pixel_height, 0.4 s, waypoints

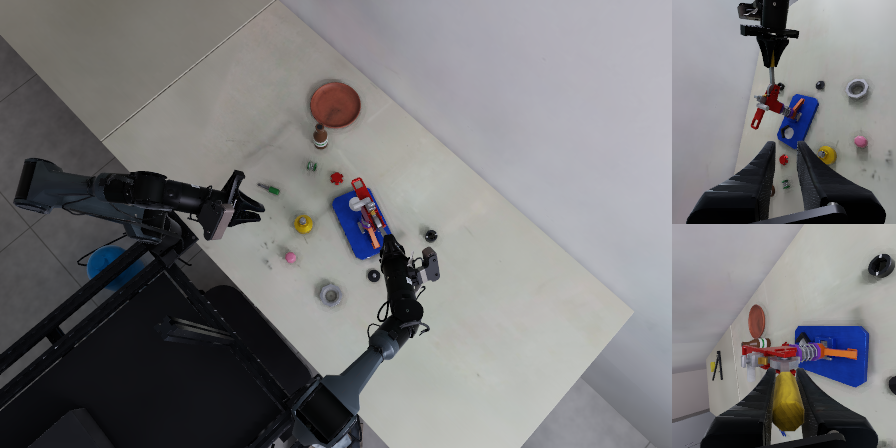R 125 1132 269, -7 55 83, 23 82 -52, 18. L -173 1014 308, 82 58 -2, -46 63 -62, 20. Camera 1337, 0 96 27, 100 0 0

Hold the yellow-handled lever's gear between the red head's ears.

R391244207501500501482 L256212324500500500501
